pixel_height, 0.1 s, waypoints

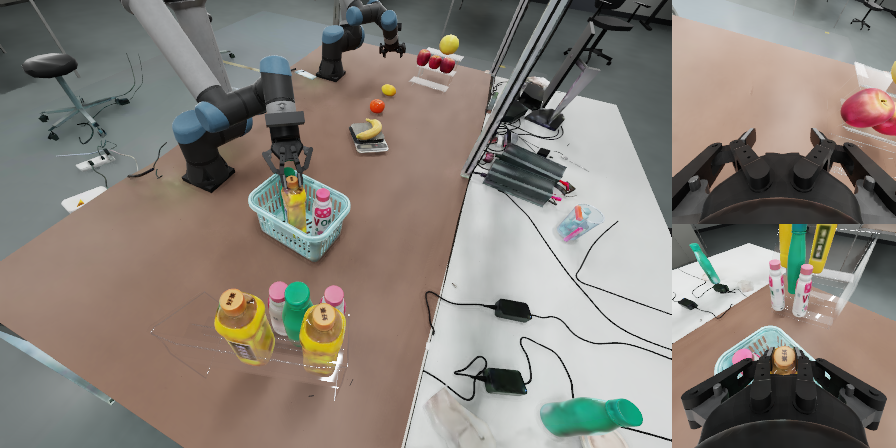R -84 512 555, 18 71 -68, -97 0 -25, 29. L 376 627 1794, 32 76 57, 94 -18 -28, 85. Camera 759, 5 78 63, 100 -7 0

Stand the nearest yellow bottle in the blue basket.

R291185233500501500471 L393056131500500501499
